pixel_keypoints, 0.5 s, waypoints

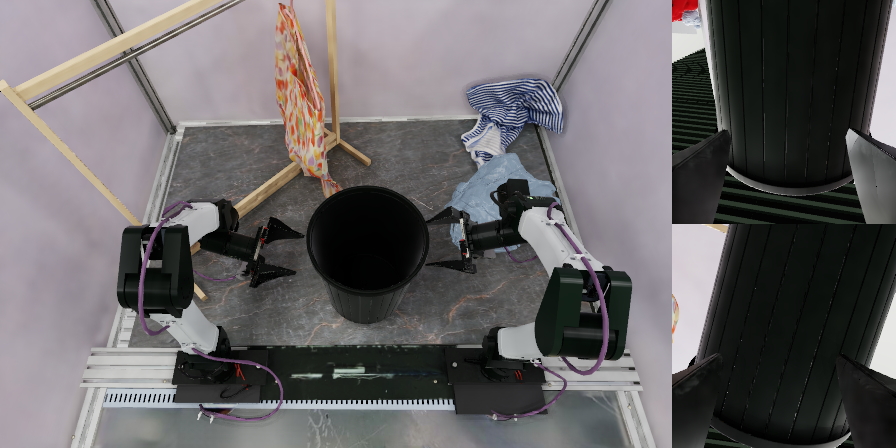R 201 43 871, -82 21 53, 8 96 -25, 84. L -92 67 885, 94 28 17, 16 -84 51, 84. Camera 963, -4 -50 -87

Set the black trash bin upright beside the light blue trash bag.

R654492442593474458609547491 L394523488455516494443583488
